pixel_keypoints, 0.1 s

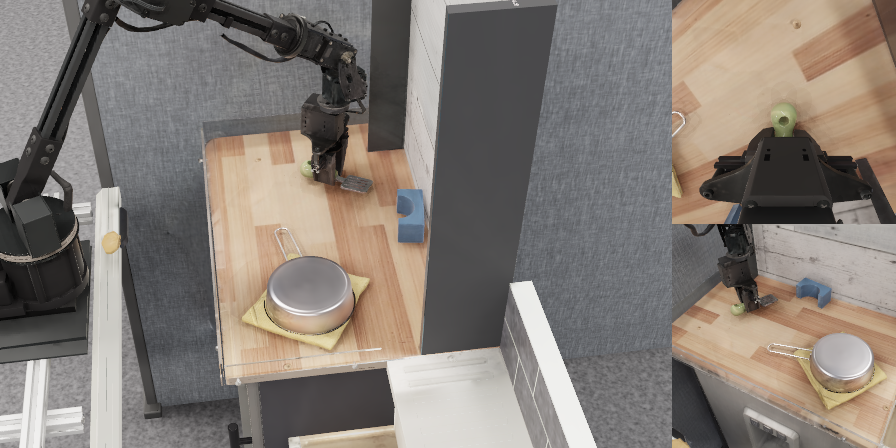R -8 -64 1271, -5 81 58, 36 -52 77, 17. Camera 837, 0 -73 -68

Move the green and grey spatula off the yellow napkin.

R496293505487432506496415502
